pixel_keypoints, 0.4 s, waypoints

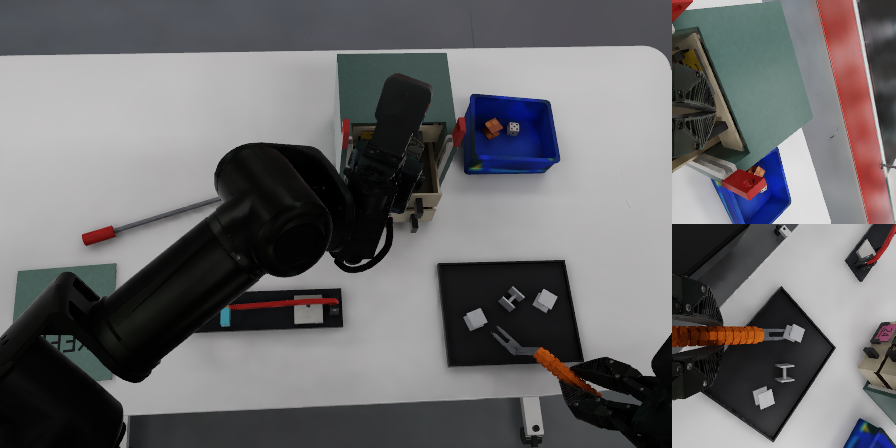R 294 195 762, -44 -8 89, 71 -64 29, 18. L 90 -112 826, 27 -41 87, 92 37 -11, 0. Camera 858, 4 -38 -92

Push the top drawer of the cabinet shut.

R811783526723742526732725519 L547413503571374503558367503
